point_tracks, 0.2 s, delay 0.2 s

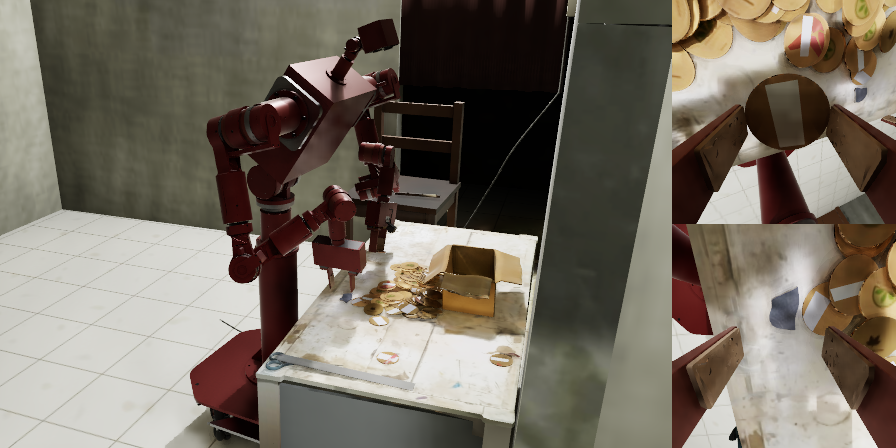R 17 172 1814, 8 86 50, 91 14 -39, 55. L 124 71 1961, -13 99 8, -43 1 -90, 55. Base. Head 0 70. Camera 841, 0 -94 -34
0: (338.8, 248.8, 1.754)
1: (330.0, 282.3, 1.829)
2: (354.3, 287.0, 1.799)
10: (382.2, 208.5, 1.952)
11: (372.1, 247.9, 1.928)
12: (381.1, 246.8, 1.995)
base: (0.000, 0.000, 0.000)
head: (0.000, 1.220)

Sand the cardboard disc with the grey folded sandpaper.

0: (338.2, 248.7, 1.756)
1: (328.9, 283.0, 1.827)
2: (353.0, 288.0, 1.797)
10: (382.2, 208.4, 1.952)
11: (372.4, 247.8, 1.929)
12: (380.9, 246.7, 1.993)
